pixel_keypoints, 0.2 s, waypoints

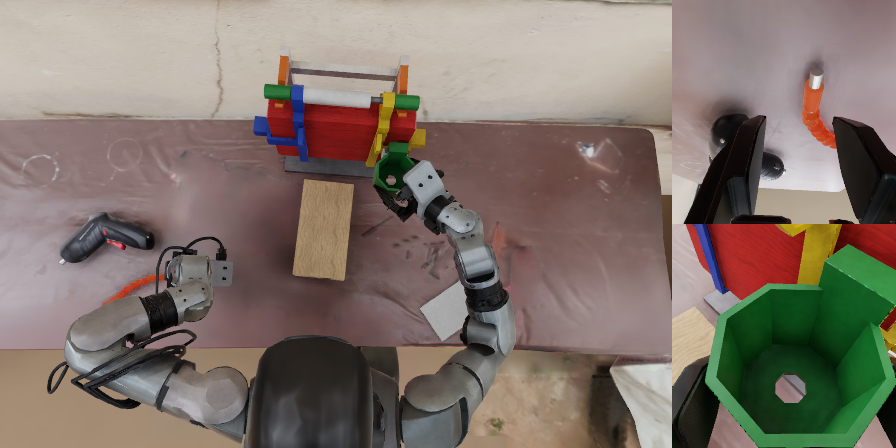R 109 -91 725, -57 -59 58, 76 -64 10, 71. L -324 97 792, -50 11 86, -4 99 -15, 38. Camera 860, 2 -17 -98

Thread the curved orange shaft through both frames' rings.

R603484512548443514568418509 L352574504341596502344559503
